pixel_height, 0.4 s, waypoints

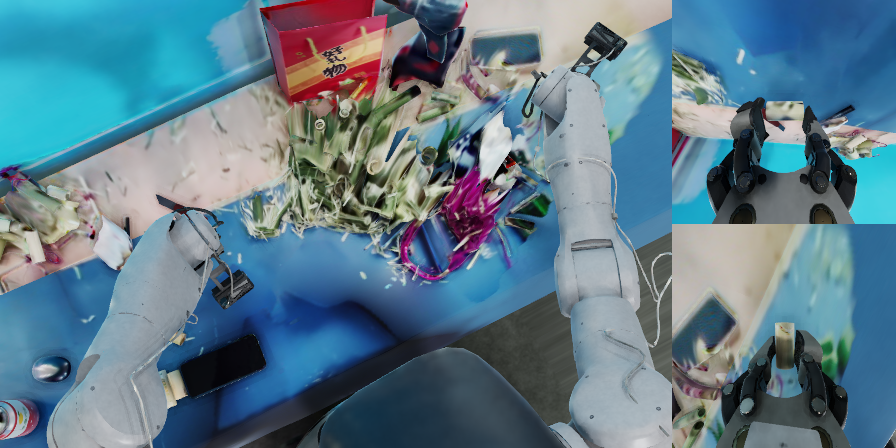R 484 1218 564, 39 79 47, 77 0 -63, 26. L -263 1217 227, -11 98 15, -77 1 -63, 48. Camera 1276, 0 97 23, 100 0 0

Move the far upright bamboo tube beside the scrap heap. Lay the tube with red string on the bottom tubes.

R546106093500474501486 L179302065495446493488
